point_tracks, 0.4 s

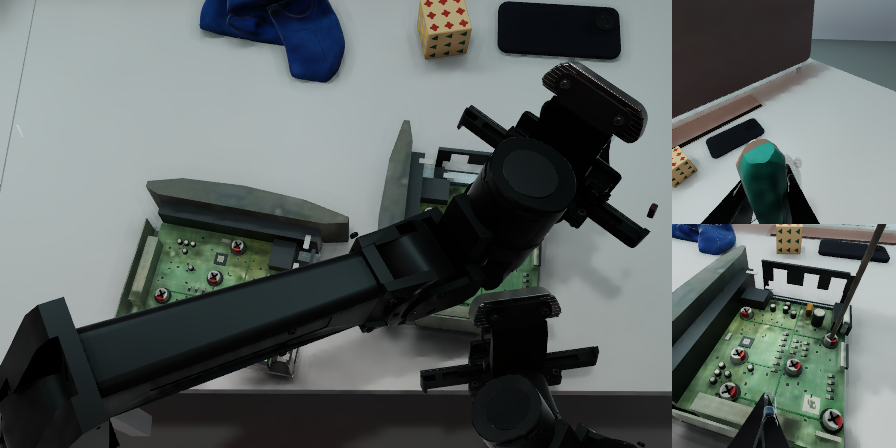R 159 91 814, -12 -66 74, 99 -13 4, 0. L 218 -81 663, 64 -57 52, 75 61 -25, 20. Camera 847, -2 -38 -93
0: (522.3, 407.3, 0.725)
1: (479.1, 312.4, 0.813)
2: (498.0, 309.8, 0.814)
10: (519.8, 207.5, 0.602)
11: (612.8, 142.3, 0.658)
12: (573.4, 114.9, 0.669)

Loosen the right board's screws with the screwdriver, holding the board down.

0: (523.5, 411.0, 0.728)
1: (478.9, 319.8, 0.820)
2: (497.6, 316.7, 0.821)
10: (560.9, 233.1, 0.598)
11: (597.4, 136.6, 0.669)
12: (574.7, 129.2, 0.672)
